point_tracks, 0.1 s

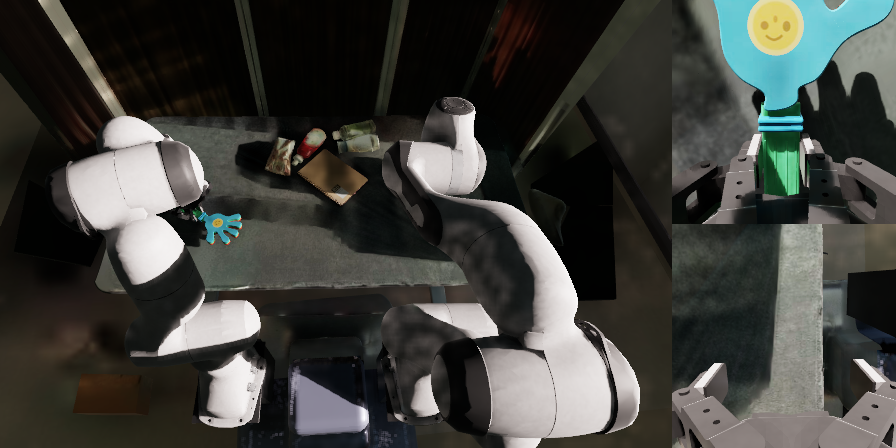R 210 -35 971, -2 55 83, 1 83 -55, 85. L -452 -36 1235, 0 52 85, -46 76 -46, 25. Camera 1104, 0 -50 -86
0: (429.4, 179.5, 0.871)
1: (416.4, 194.0, 1.000)
2: (421.6, 227.6, 0.941)
10: (183.5, 190.8, 1.132)
11: (191.6, 218.1, 1.224)
12: (200.4, 207.7, 1.245)

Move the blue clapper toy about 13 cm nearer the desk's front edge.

10: (181.2, 197.8, 1.128)
11: (192.1, 221.1, 1.227)
12: (196.1, 216.5, 1.236)
